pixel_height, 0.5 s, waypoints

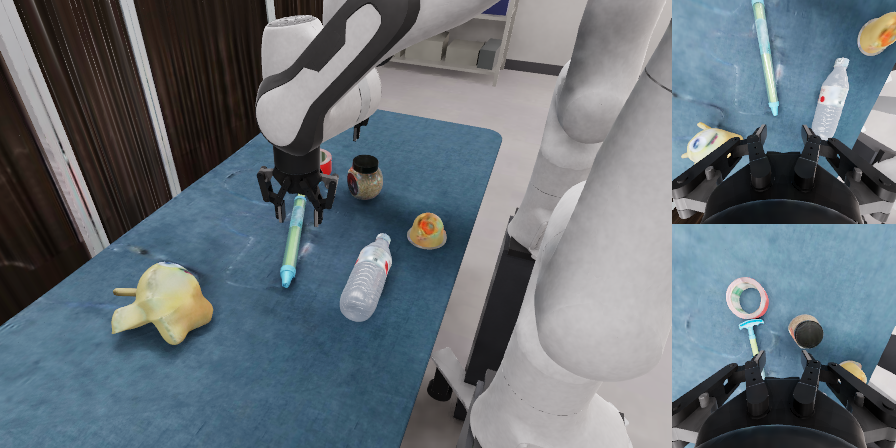R 14 483 979, -1 100 2, 98 1 -18, 55. L -66 481 647, -2 100 1, 99 2 -17, 55. Camera 662, 0 61 79, 100 0 0

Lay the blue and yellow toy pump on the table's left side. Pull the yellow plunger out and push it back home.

R302170066498484498501 L292224072499485498499
